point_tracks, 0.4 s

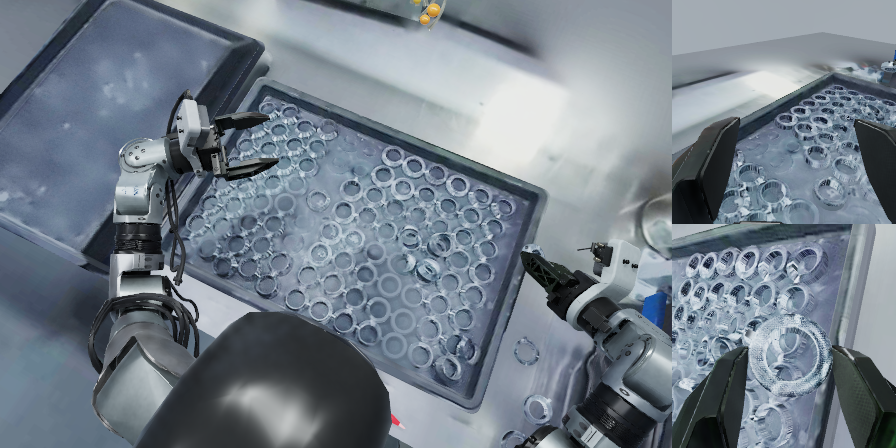R 289 55 606, -28 -51 81, 82 32 48, 43. L -99 -120 607, 98 -20 9, 22 91 -35, 67. Camera 710, 0 -33 -94
0: (603.3, 320.7, 0.509)
1: (523.8, 256.2, 0.591)
2: (549.6, 268.3, 0.621)
10: (182.7, 156.3, 0.597)
11: (271.9, 166.5, 0.592)
12: (261.9, 115.5, 0.622)

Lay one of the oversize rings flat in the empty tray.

0: (578.3, 292.3, 0.514)
1: (498.7, 230.2, 0.578)
2: (511.0, 238.0, 0.610)
10: (222.6, 161.5, 0.613)
11: (304.4, 175.0, 0.581)
12: (300.3, 120.6, 0.608)
